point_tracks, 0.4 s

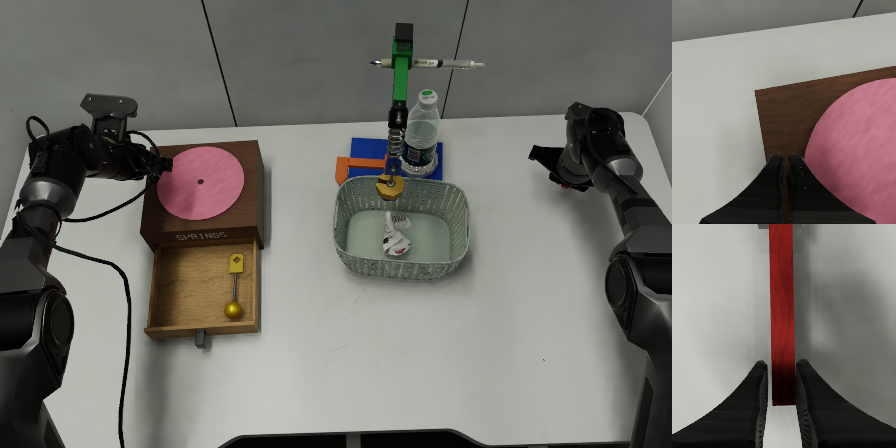R 396 -76 978, 22 19 96, 88 39 -28, 11. L -309 -99 921, 10 -5 99, 99 10 -10, 0. Camera 880, -3 -48 -88
0: (581.5, 157.9, 0.864)
1: (558.9, 175.8, 0.983)
2: (577.2, 182.7, 0.974)
10: (106.9, 157.7, 0.802)
11: (150.1, 162.9, 0.921)
12: (138.2, 161.7, 0.922)

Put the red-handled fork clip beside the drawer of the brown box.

0: (580.6, 154.0, 0.855)
1: (560.6, 172.0, 0.973)
2: (572.5, 176.4, 0.968)
10: (107.0, 157.6, 0.802)
11: (150.1, 162.9, 0.921)
12: (138.2, 161.7, 0.922)
